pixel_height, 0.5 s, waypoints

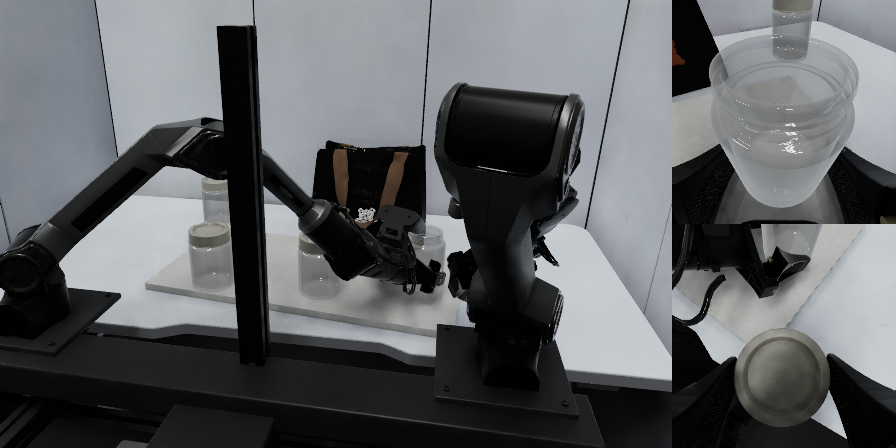R 211 381 718, -18 83 52, 92 -3 38, 72. L 157 448 885, 59 45 67, 76 -1 -65, 74. Camera 487, 0 38 93, 100 -1 0

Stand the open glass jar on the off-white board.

R477289095497506503487 L423275034502504501491
